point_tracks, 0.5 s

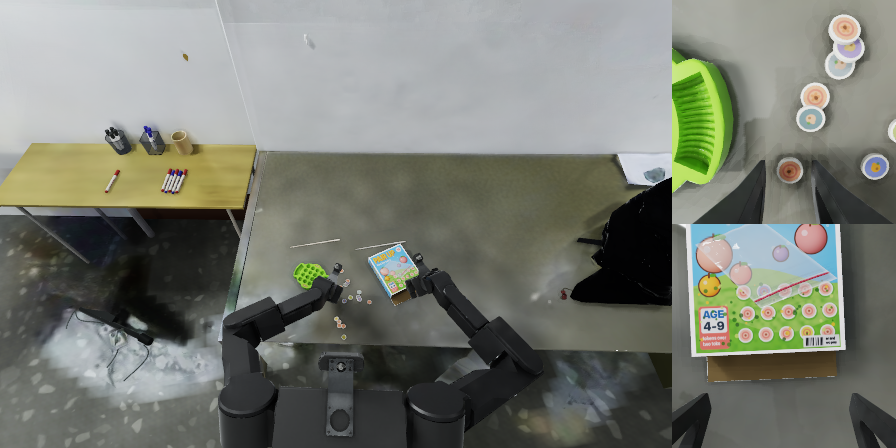R 303 218 1315, -16 19 97, 92 -33 21, 85. L -18 273 1399, 15 33 93, 89 36 -27, 28. Camera 1330, -2 -56 -83
0: (432.0, 282.5, 1.199)
1: (405.8, 288.7, 1.304)
2: (430.7, 278.2, 1.326)
10: (326.0, 288.8, 1.287)
11: (336.9, 296.3, 1.392)
12: (325.9, 291.3, 1.405)

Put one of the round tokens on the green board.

0: (432.0, 282.5, 1.199)
1: (405.7, 288.8, 1.304)
2: (430.8, 278.1, 1.326)
10: (325.8, 290.5, 1.292)
11: (336.5, 297.9, 1.398)
12: (325.9, 293.0, 1.411)
